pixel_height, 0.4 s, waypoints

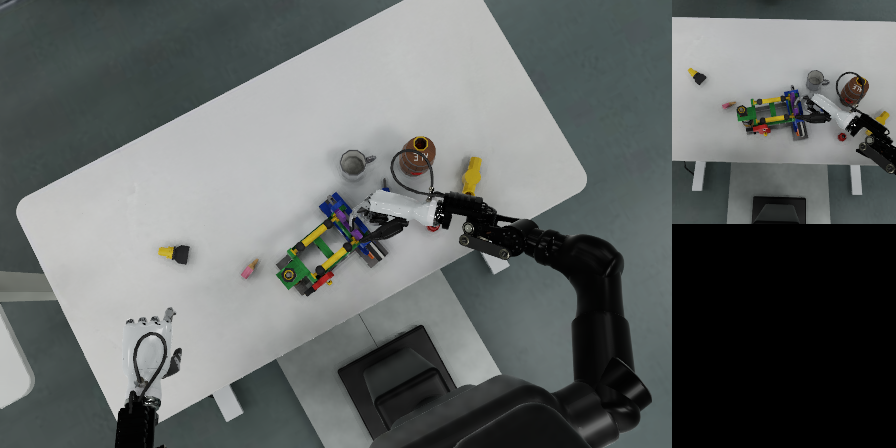R 44 1283 116, -76 -10 -65, -65 -1 76, 22, tips -67 135 178, -67 173 195, -65 125 143, -84 131 131, -103 137 120. L -291 1140 -76, 31 93 21, -14 -18 97, 62, tips 38 100 195, 39 192 208, 45 124 155, 66 127 146, 87 134 139. Camera 1395, 0 99 11, 100 0 0

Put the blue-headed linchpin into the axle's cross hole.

R356236112500500499514t500498501i501503500 L176333254500500500505t500501500i500499500
